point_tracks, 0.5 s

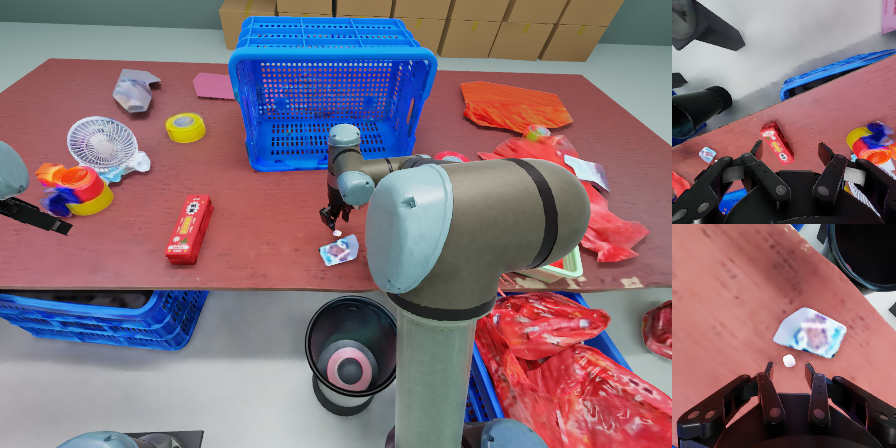R 8 -4 946, -4 65 76, -72 51 -48, 53. L -572 -3 618, 15 38 91, -91 -31 28, 88. Camera 769, 4 -65 -76
0: (340.6, 194.6, 0.855)
1: (346.8, 216.7, 0.963)
2: (329.9, 228.6, 0.929)
10: (-18.0, 194.8, 0.509)
11: (36.7, 214.8, 0.633)
12: (71.3, 231.0, 0.603)

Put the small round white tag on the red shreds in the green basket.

0: (340.4, 196.7, 0.860)
1: (347.5, 218.0, 0.969)
2: (328.7, 230.8, 0.932)
10: (-17.9, 194.7, 0.509)
11: (36.8, 214.9, 0.634)
12: (71.3, 231.0, 0.603)
